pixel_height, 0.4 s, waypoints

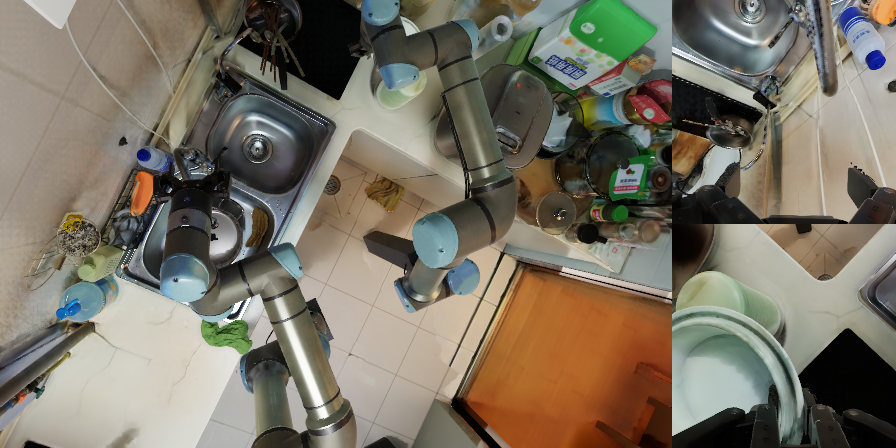R 313 1091 393, 22 97 5, -94 23 -27, 21. L -132 906 69, -5 72 69, -100 1 -8, 87. Camera 1555, 19 98 -7, 98 -19 0

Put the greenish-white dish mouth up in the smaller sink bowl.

R323099434501444502480 L195164648500500500501
